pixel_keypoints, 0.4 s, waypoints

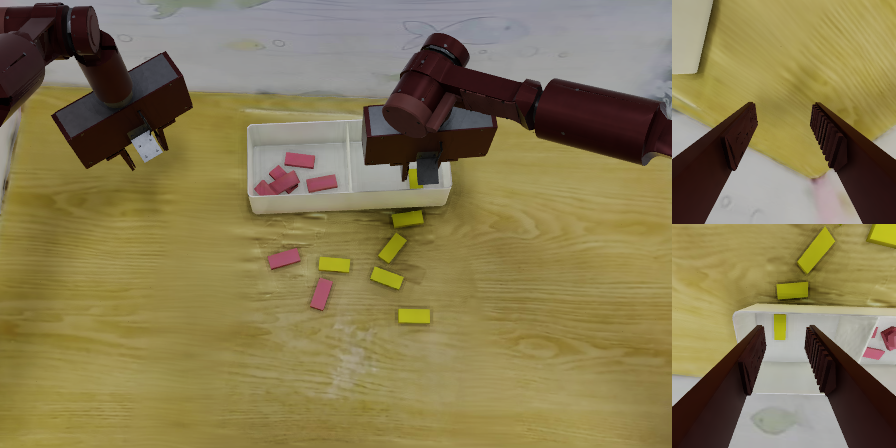R 116 -76 1142, 0 35 94, -100 8 -3, 32. L -269 -103 1140, -1 35 94, -82 53 -20, 45. Camera 1143, 0 -35 -94

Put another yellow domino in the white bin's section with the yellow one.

R589385461610438466550448464 L290330500291408500330374500
